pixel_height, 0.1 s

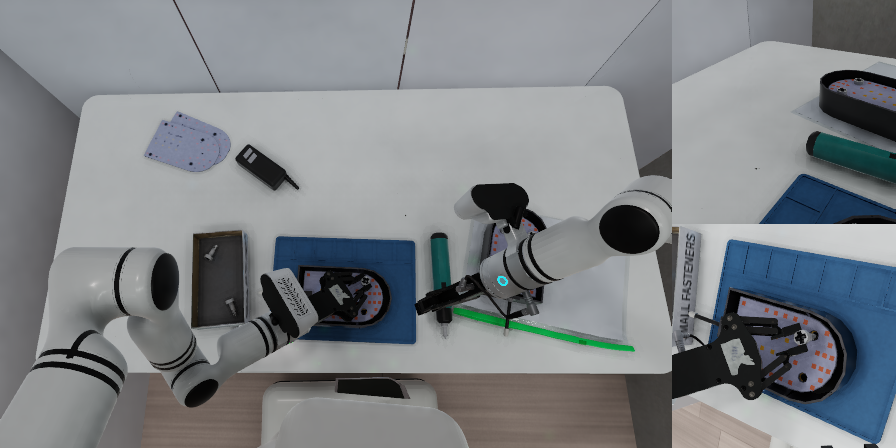R 123 689 71, -47 87 -17, 84 50 22, 22. L 20 783 121, 72 53 46, 54 -1 -84, 15. Camera 852, -3 96 29, 100 3 0

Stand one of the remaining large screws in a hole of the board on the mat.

R430306163500500500501 L360284063500499500493
